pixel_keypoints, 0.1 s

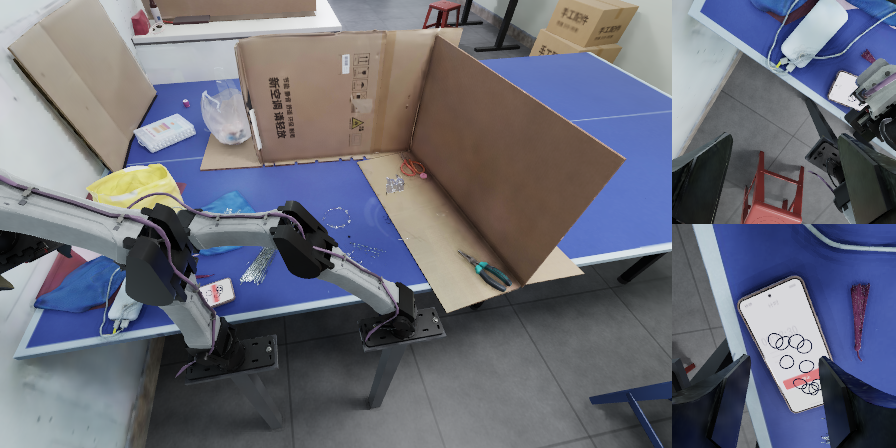R -392 163 803, -50 57 65, 0 -75 66, 56. L -526 74 555, -38 27 88, 71 -53 47, 87. Camera 793, 0 -67 -75

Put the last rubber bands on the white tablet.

R357561508342617505353575511 L163544500
